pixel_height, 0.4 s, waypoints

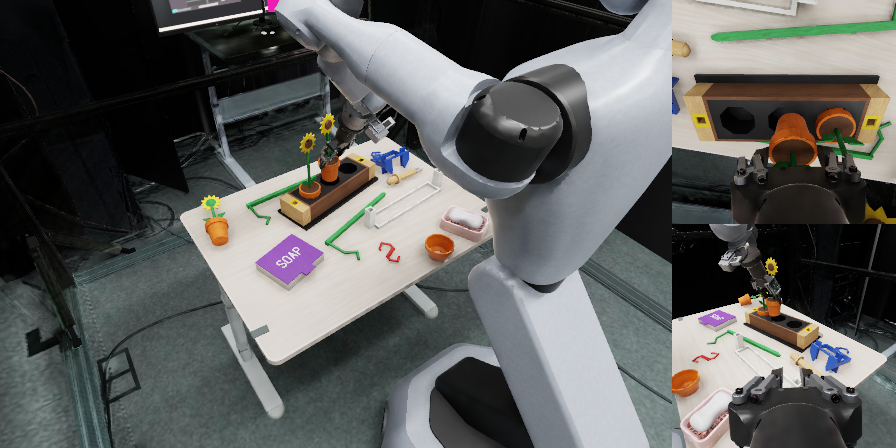R 425 615 1059, -89 45 4, 4 0 100, 23. L -28 689 1023, -35 88 32, -65 2 -76, 63. Camera 825, -1 67 74, 100 1 0

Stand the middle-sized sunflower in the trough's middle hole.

R488131210500501501501 L329160133501504504459
